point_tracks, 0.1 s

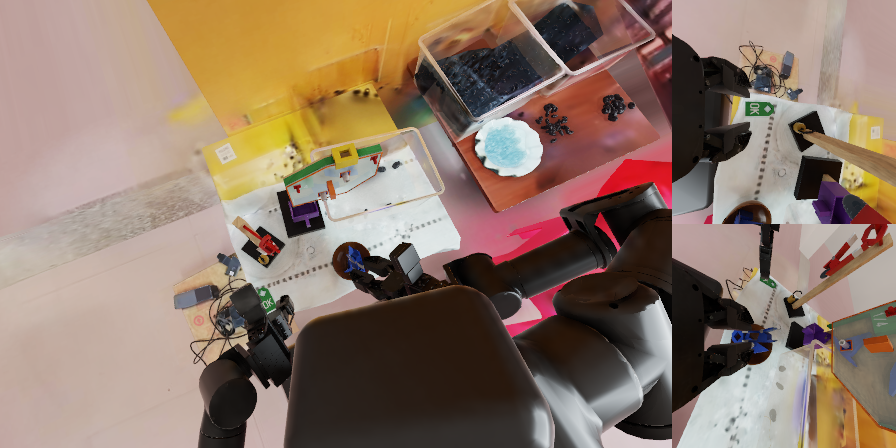R 61 113 818, -61 -19 77, 70 -58 41, 21. L -172 217 827, -22 -10 97, 86 -49 14, 47. Camera 900, 1 -27 -96
0: (395.6, 284.2, 0.726)
1: (354.7, 273.6, 0.810)
2: (365.4, 263.3, 0.826)
10: (269.9, 327.6, 0.711)
11: (280.6, 301.4, 0.832)
12: (257.3, 315.2, 0.822)

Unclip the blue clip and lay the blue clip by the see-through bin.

0: (403.9, 277.6, 0.720)
1: (367.1, 268.2, 0.815)
2: (372.5, 263.6, 0.823)
10: (269.9, 327.6, 0.711)
11: (280.8, 301.3, 0.832)
12: (257.1, 315.3, 0.822)
